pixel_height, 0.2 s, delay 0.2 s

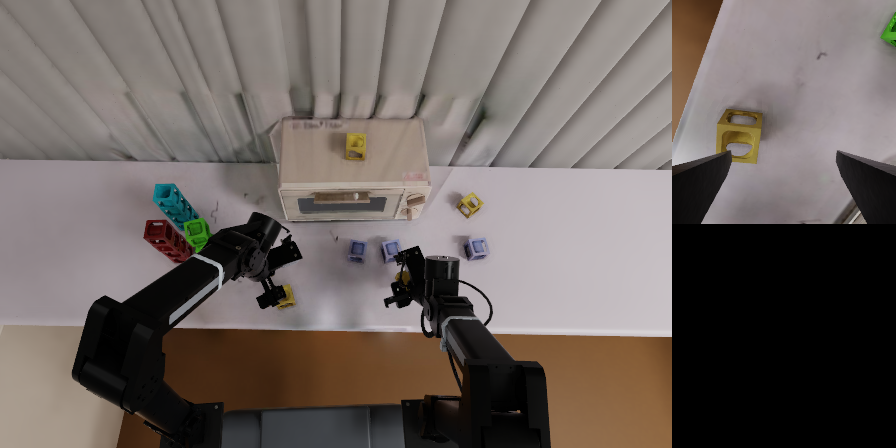R 177 886 244, -16 86 48, -94 0 -33, 45. L -165 858 250, 2 99 11, -45 -9 89, 84. Camera 960, 0 91 41, 100 0 0

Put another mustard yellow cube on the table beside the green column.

R409282074500500500480 L269280093491514502501
